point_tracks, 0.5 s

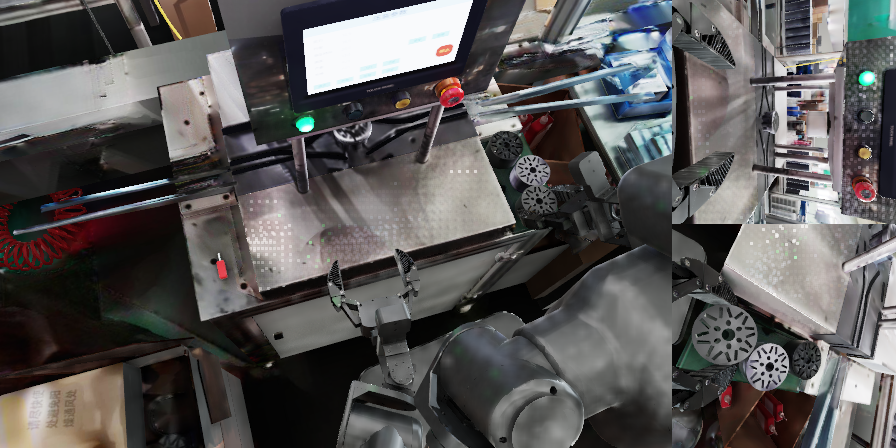R 428 -43 1132, -36 -16 92, 80 -55 22, 74. L 54 52 973, -20 -83 52, 98 -19 7, 105. Camera 1423, 0 -38 -93
0: (578.6, 211.3, 1.022)
1: (518.8, 215.9, 1.121)
2: (550.2, 192.1, 1.143)
10: (380.7, 311.3, 0.910)
11: (397.8, 245.7, 0.978)
12: (331.9, 258.6, 0.968)

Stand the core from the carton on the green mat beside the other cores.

0: (575.3, 212.3, 1.031)
1: (518.4, 214.3, 1.131)
2: (544.8, 194.5, 1.149)
10: (380.7, 311.3, 0.910)
11: (397.7, 245.7, 0.978)
12: (331.9, 258.6, 0.969)
